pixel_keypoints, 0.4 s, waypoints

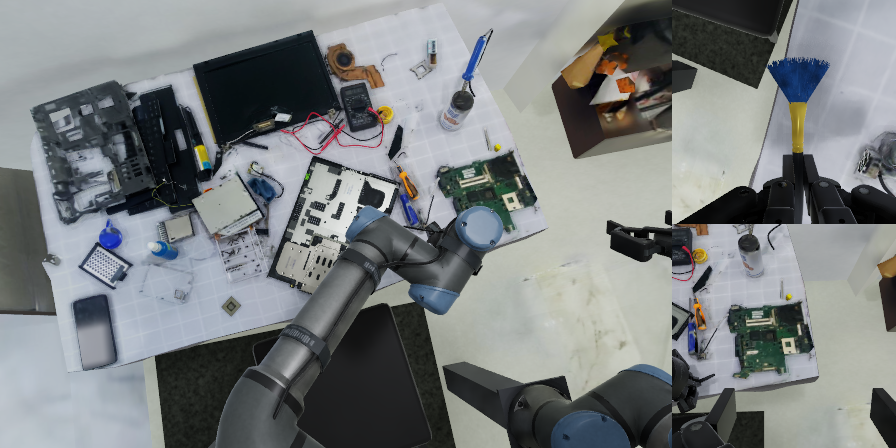R 466 -4 701, -8 -31 95, 99 -17 3, 88. L 241 67 1054, 0 20 98, -58 -80 17, 8. Camera 1111, 0 -19 -98

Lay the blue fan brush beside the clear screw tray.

L562540466554545470555557471
